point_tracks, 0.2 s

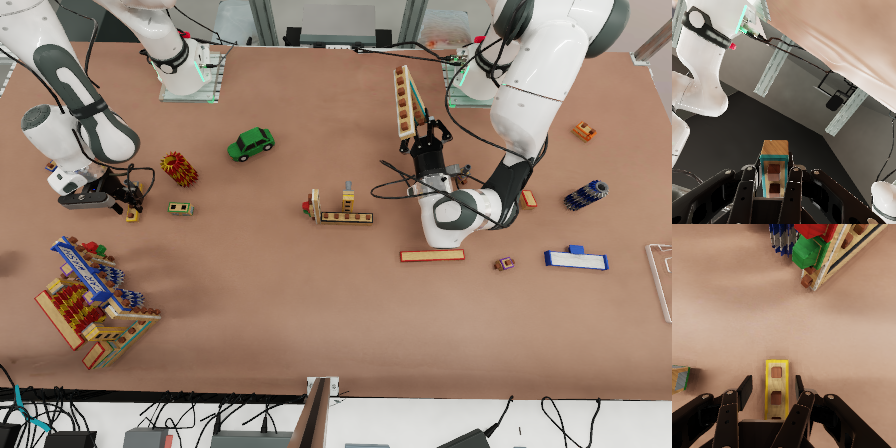R -633 -43 968, 2 54 84, -100 7 -2, 58. L 223 -288 836, -13 -98 15, -86 19 47, 32. Camera 935, 0 -32 -95
0: (105.1, 184.8, 0.867)
1: (142.9, 209.0, 0.969)
2: (117.4, 210.8, 0.968)
10: (428.0, 158.4, 0.818)
11: (410.5, 118.9, 0.848)
12: (430.0, 112.0, 0.824)

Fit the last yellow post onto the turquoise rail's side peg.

0: (107.0, 190.5, 0.876)
1: (144.0, 214.1, 0.978)
2: (118.6, 215.9, 0.976)
10: (428.1, 158.5, 0.818)
11: (416.5, 116.9, 0.841)
12: (423.9, 114.2, 0.831)
